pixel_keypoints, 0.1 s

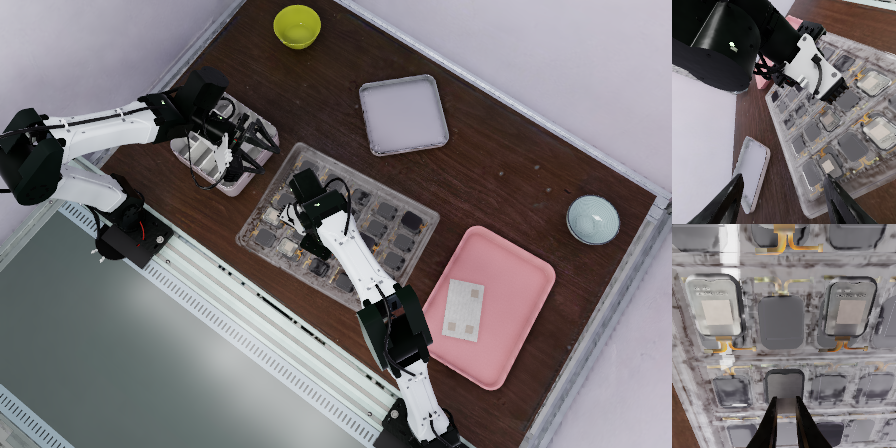R -23 38 1173, -1 25 97, 49 -84 22, 15. L -142 -132 1102, 82 48 30, -55 57 61, 64. Camera 1175, 0 -28 -96

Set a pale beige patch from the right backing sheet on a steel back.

R489507506487536506494520505 L380358500421424502442383498
